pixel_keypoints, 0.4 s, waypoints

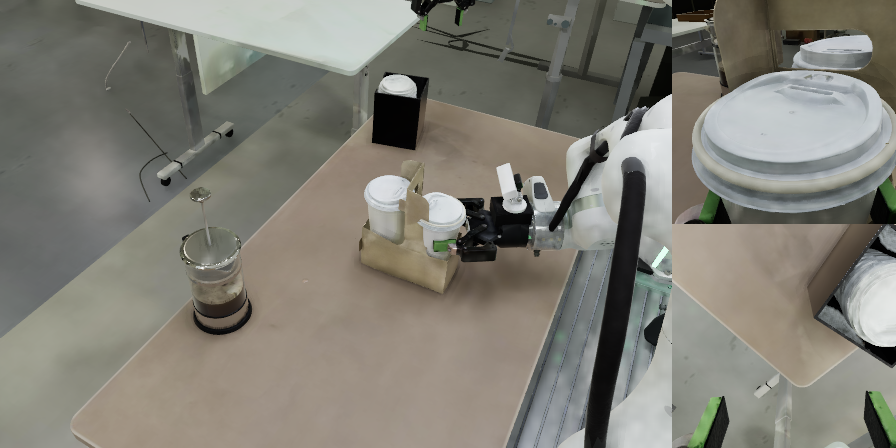R 243 -459 1382, 0 74 67, -94 23 -25, 82. L 173 11 1064, -100 4 6, 2 -66 75, 78. Camera 824, 0 -75 -66

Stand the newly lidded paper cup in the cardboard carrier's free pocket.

R610136500 L662505501593482502598539499
